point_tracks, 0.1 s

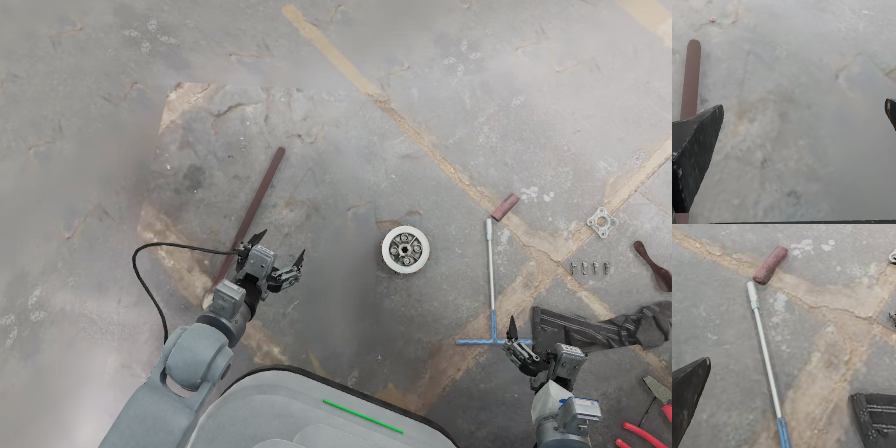R 381 184 901, 16 -64 75, 98 18 -5, 98. L -101 34 939, 36 -57 74, 89 44 -10, 84. Camera 1143, -5 -11 -99
0: (549.6, 377.5, 0.811)
1: (506.8, 315.5, 0.904)
2: (569.7, 327.3, 0.898)
10: (254.8, 281.4, 0.851)
11: (308.1, 253.2, 0.934)
12: (261.5, 229.7, 0.945)

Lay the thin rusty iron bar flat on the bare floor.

0: (583.1, 365.5, 0.823)
1: (538.2, 307.2, 0.920)
2: (599.3, 319.2, 0.912)
10: (235.2, 271.6, 0.882)
11: (284.4, 247.0, 0.973)
12: (244.1, 227.0, 0.981)
